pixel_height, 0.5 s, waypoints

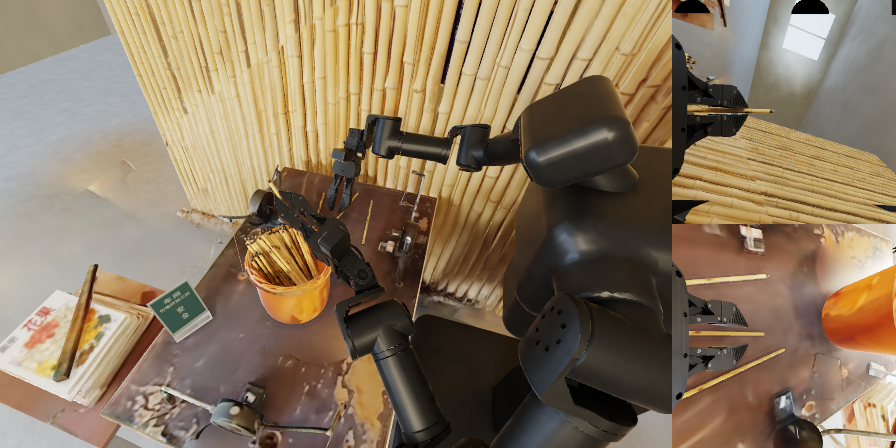R 3 787 832, -24 86 -44, -87 0 49, 28. L -115 482 537, -72 -18 67, 69 -29 66, 9. Camera 840, 0 72 69, 100 0 0

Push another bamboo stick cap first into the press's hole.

R336208053500500500501 L279228276477471484491
